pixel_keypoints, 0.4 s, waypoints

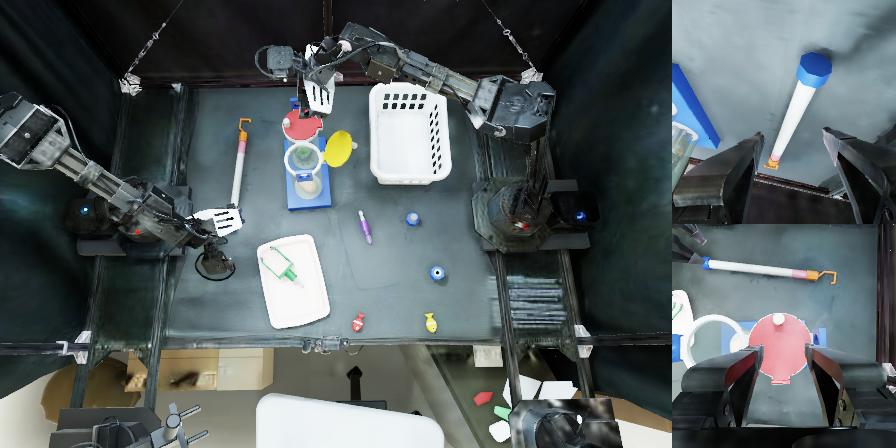R -77 -257 881, -48 28 83, -6 -95 29, 36. L -271 -26 992, 13 -17 98, -96 21 17, 46. Camera 1021, 0 -29 -96

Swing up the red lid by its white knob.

R490275487464338488463308485 L374502500380491498403490505
